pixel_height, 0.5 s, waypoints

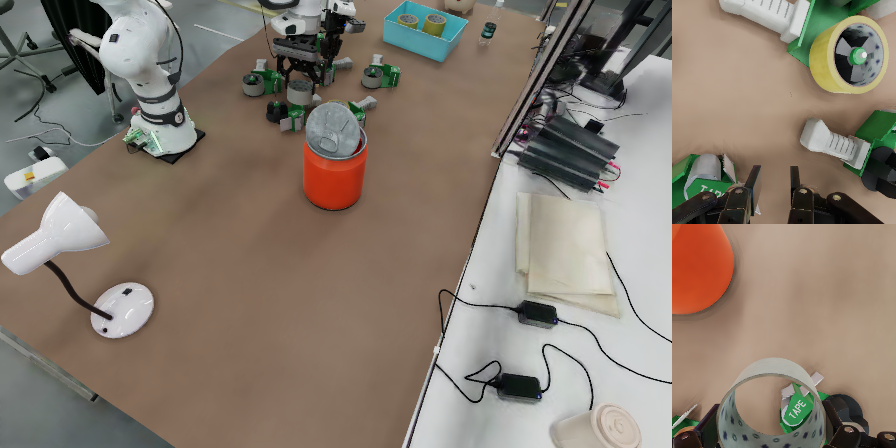R -67 673 987, -7 99 -14, -98 -4 22, 81. L 15 749 1263, -15 94 -32, -44 -35 -83, 29. Camera 863, 5 81 58, 100 -6 0

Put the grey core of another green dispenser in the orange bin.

R337097264478521504477 L358042130531505484499
